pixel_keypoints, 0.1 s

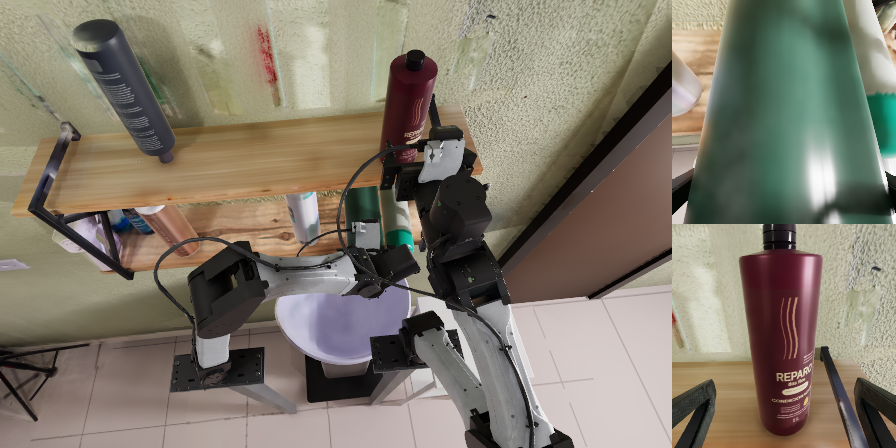R 139 -132 611, -10 -85 51, 99 -10 4, 98. L 72 67 882, 3 -27 96, 100 -7 -5, 87. Camera 884, -2 -51 -86

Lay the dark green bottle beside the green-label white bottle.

R599471500 L532569498543539499517541497
